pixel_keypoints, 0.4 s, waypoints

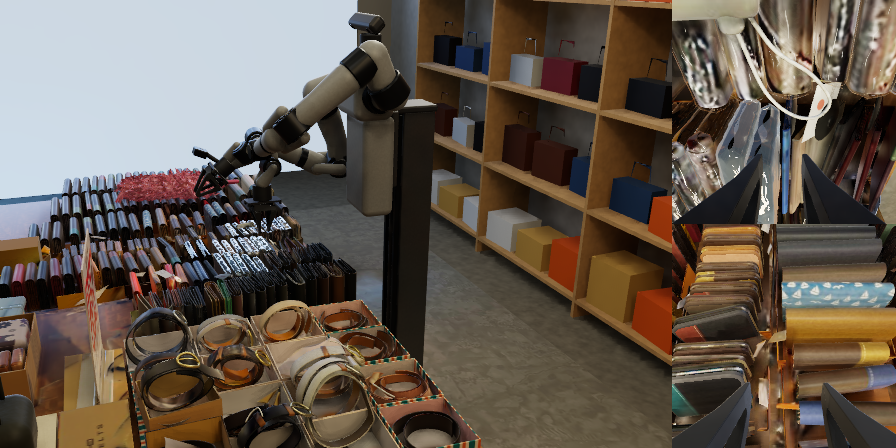R -431 -102 2160, -73 68 0, -31 -32 89, 44. L -218 13 2087, 2 97 25, 93 -11 34, 25. Base. Camera 830, 0 -94 -34

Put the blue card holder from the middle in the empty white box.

R391413500365457498362446502 L429469507439523509421527508 B500500500
